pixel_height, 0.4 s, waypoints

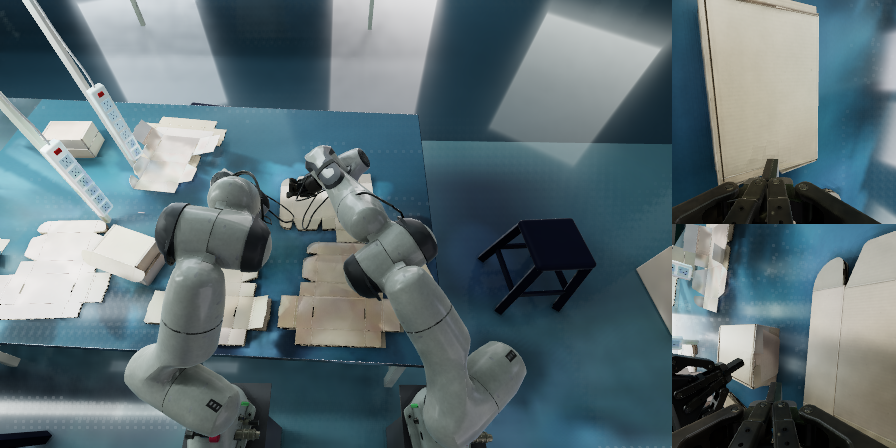R -162 1057 854, -73 67 10, 68 72 13, 0. L -316 1090 845, -1 87 50, -6 -49 87, 0. Camera 1170, 1 83 56, 100 -1 0

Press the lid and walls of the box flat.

R285191133501500506500 L253202088500499502501
